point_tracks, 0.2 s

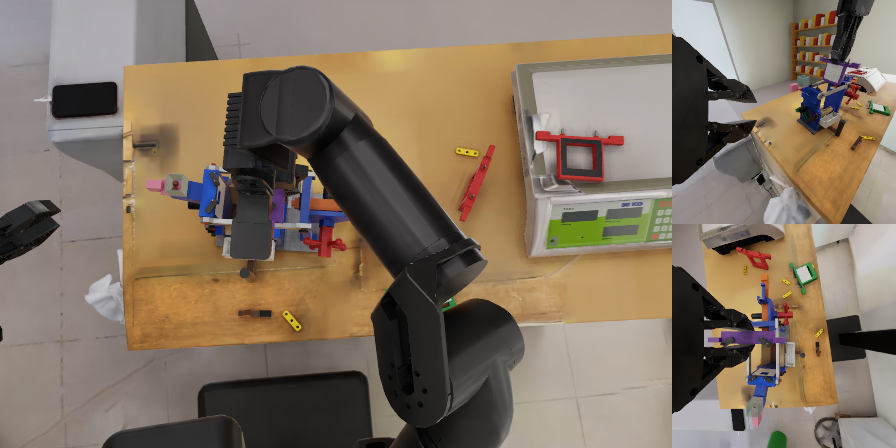R -89 -57 879, 1 13 99, -100 -7 2, 25. L -451 -11 918, 54 -48 69, -38 59 71, 34. Camera 1113, 0 -21 -98
0: (266.8, 167.6, 0.760)
1: (291.8, 187.0, 0.879)
2: (261.8, 185.0, 0.880)
10: (-25.4, 256.7, 0.835)
11: (47.8, 226.8, 0.937)
12: (48.8, 206.1, 0.899)

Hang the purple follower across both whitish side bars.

0: (266.9, 172.8, 0.761)
1: (283.8, 189.7, 0.880)
2: (270.6, 188.9, 0.880)
10: (-25.6, 256.6, 0.835)
11: (47.7, 226.8, 0.937)
12: (48.7, 205.9, 0.898)
